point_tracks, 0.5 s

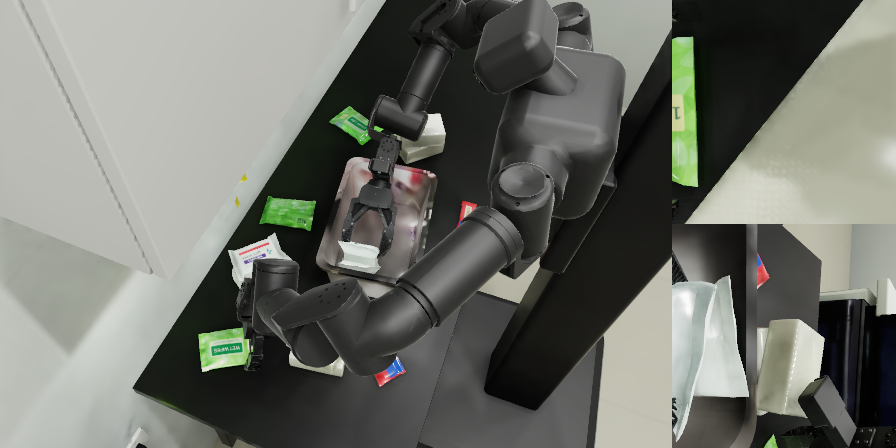R 56 67 1273, -24 96 -15, -97 -21 15, 69. L -200 277 1253, -28 61 74, 16 79 -59, 108. Camera 1167, 1 -60 -80
0: (372.3, 203.2, 1.291)
1: (379.3, 257.6, 1.266)
2: (341.6, 249.0, 1.279)
10: (256.2, 321.4, 1.164)
11: (249.1, 374.1, 1.215)
12: (245.2, 321.6, 1.290)

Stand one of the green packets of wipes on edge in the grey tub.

0: (372.0, 208.3, 1.306)
1: (374.8, 261.3, 1.282)
2: (346.1, 254.8, 1.293)
10: (256.2, 322.2, 1.168)
11: (249.0, 373.4, 1.221)
12: (245.3, 323.7, 1.292)
